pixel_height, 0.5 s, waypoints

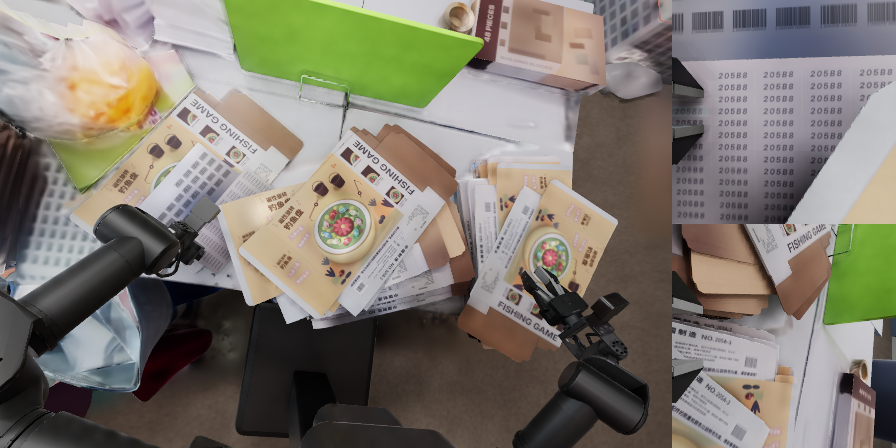R 630 722 -28, -22 58 78, 97 4 24, 35. L -238 914 42, 0 100 0, 80 0 -59, 21. Camera 939, 16 98 13, 99 -17 0

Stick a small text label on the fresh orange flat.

R534275218500500500501 L194248023500500500483
